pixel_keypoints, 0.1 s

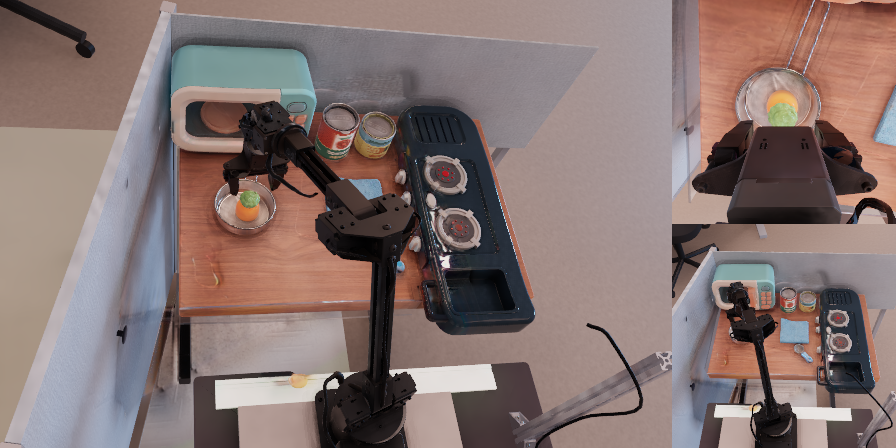R -128 -64 974, -22 51 83, 93 -14 33, 56. Camera 890, 21 -52 -83

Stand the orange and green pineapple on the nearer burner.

R425373509393449508440441508
